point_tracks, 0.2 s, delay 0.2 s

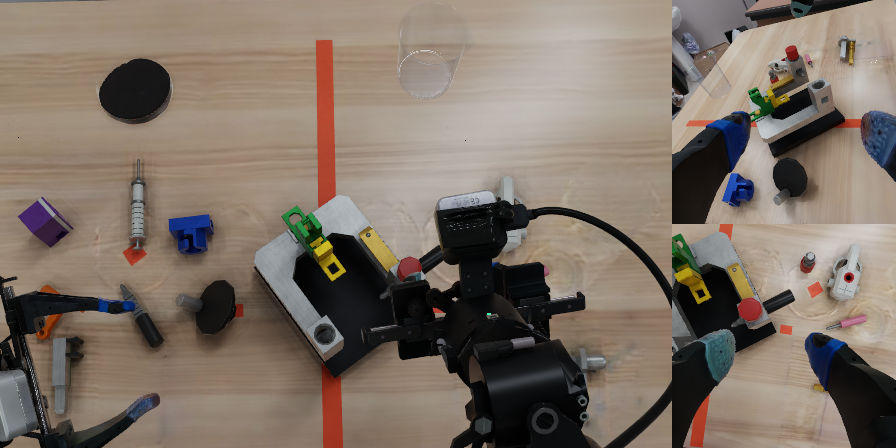R 96 46 654, -9 -29 95, 99 -15 4, 47. L -156 103 617, 94 -24 24, 25 97 1, 69. Camera 816, 0 -30 -95
0: (487.7, 339.8, 0.540)
1: (410.3, 284.8, 0.653)
2: (487.4, 272.4, 0.655)
10: (-16.7, 397.5, 0.588)
11: (154.9, 406.8, 0.617)
12: (127.2, 299.2, 0.616)

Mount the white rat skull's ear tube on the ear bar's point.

0: (516.8, 358.1, 0.590)
1: (444.0, 282.1, 0.699)
2: (530.5, 279.8, 0.699)
10: (-16.5, 397.9, 0.588)
11: (155.3, 407.8, 0.617)
12: (127.1, 298.7, 0.616)
